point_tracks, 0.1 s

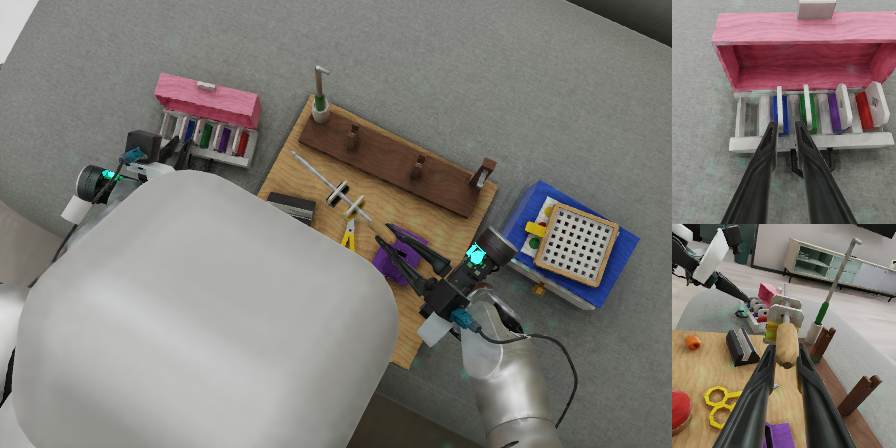R 60 16 899, -74 -66 11, 64 -75 -16, 13. L -186 -94 1000, 29 -72 63, 96 26 -13, 14. Camera 1007, 0 -16 -99
0: (477.1, 314.1, 0.885)
1: (382.0, 250.7, 0.901)
2: (402.0, 227.7, 0.896)
10: (136.8, 217.1, 0.924)
11: (193.7, 148.8, 0.997)
12: (167.5, 141.9, 1.002)

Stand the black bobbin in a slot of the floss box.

0: (476.9, 314.1, 0.885)
1: (385.7, 246.2, 0.900)
2: (397.8, 232.2, 0.897)
10: (144.0, 235.3, 0.900)
11: (206.6, 167.5, 0.974)
12: (179.6, 158.2, 0.978)
